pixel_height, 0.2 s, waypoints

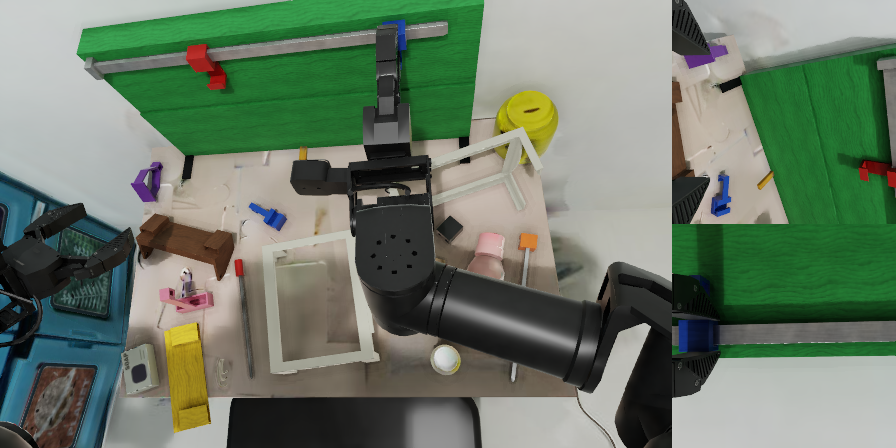R -37 518 435, 4 3 100, 1 -100 3, 31. L -520 648 268, 38 56 73, 89 0 -45, 108. Camera 829, -20 93 32, 98 21 0

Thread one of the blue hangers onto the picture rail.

R342049311501501499497 L116215181
